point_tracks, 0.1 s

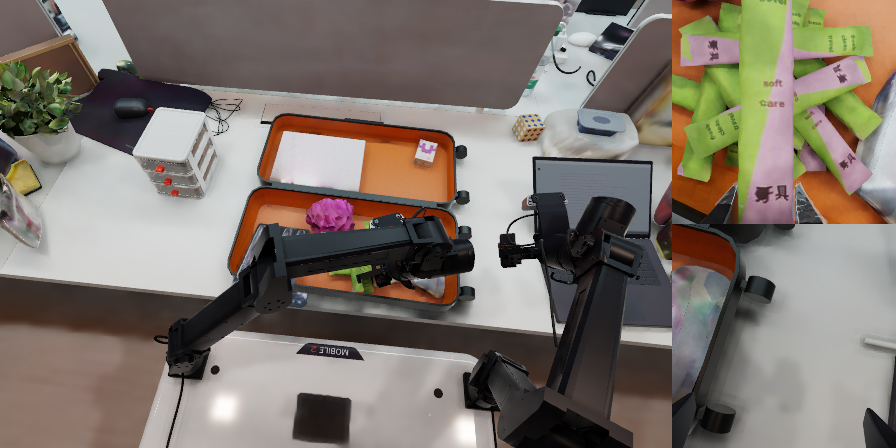R 375 43 749, -6 -5 100, 100 -5 6, 88. L 113 94 806, -15 16 97, 95 -25 19, 23. Camera 842, 2 -52 -85
0: (563.5, 253.1, 0.630)
1: (497.4, 246.8, 0.746)
2: (549.8, 244.0, 0.752)
10: (407.3, 264.9, 0.689)
11: (397.7, 265.2, 0.810)
12: (379.0, 270.6, 0.802)

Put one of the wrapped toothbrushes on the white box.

0: (563.5, 253.1, 0.630)
1: (497.5, 246.8, 0.746)
2: (549.8, 244.0, 0.752)
10: (394.2, 247.9, 0.701)
11: (382.7, 251.2, 0.820)
12: (374.0, 253.2, 0.817)
